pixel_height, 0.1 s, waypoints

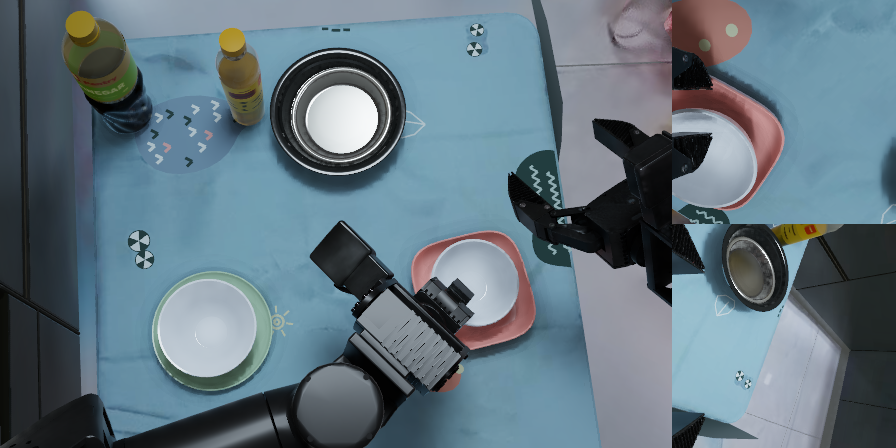R 216 986 340, -46 54 71, 84 0 54, 72. L 121 1111 191, 24 93 26, 66 -36 66, 3. Camera 1158, 0 97 25, 100 0 0

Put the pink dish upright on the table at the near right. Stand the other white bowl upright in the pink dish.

R546148171500500500501 L445314045499500500497
